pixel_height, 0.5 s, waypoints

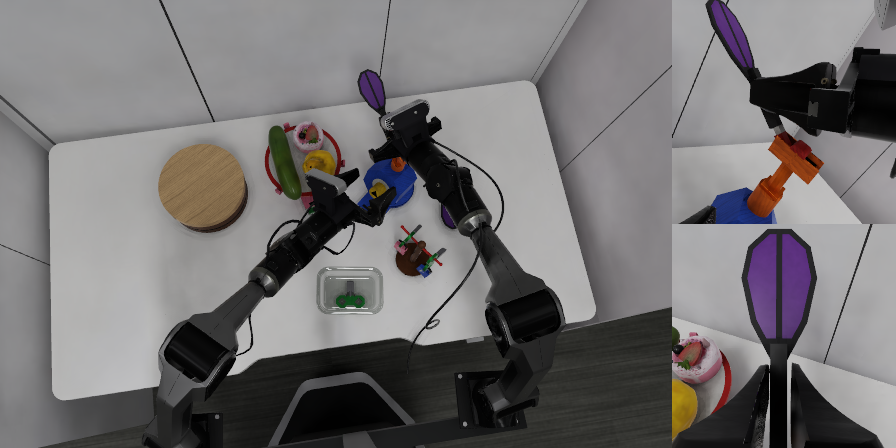R 100 1009 490, -41 49 76, 88 0 48, 10. L 70 1039 371, 70 23 68, 70 -44 -56, 89. Camera 1257, 0 96 27, 100 0 0

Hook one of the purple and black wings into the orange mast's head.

R388124244497499499490 L372183219501500499501
